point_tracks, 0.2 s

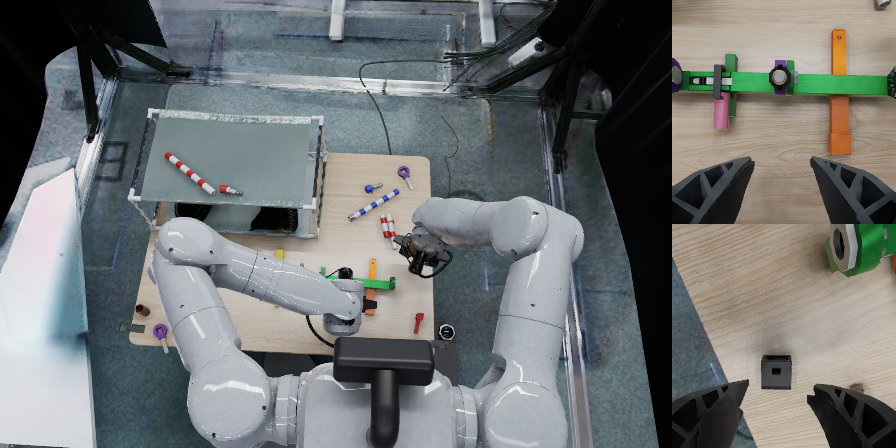R 218 90 1319, 0 38 93, -92 -37 15, 45. L 20 191 1213, 3 12 99, 100 6 -4, 39. Camera 1304, 0 -38 -92
0: (425.5, 242.4, 1.208)
1: (429.3, 262.4, 1.315)
2: (406.4, 253.1, 1.324)
10: (343.4, 303.9, 1.094)
11: (356.1, 302.9, 1.212)
12: (332.3, 301.2, 1.214)

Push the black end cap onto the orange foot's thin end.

0: (425.3, 245.3, 1.221)
1: (429.4, 265.0, 1.327)
2: (406.2, 255.7, 1.337)
10: (343.4, 303.9, 1.094)
11: (356.1, 302.8, 1.212)
12: (332.2, 301.2, 1.214)
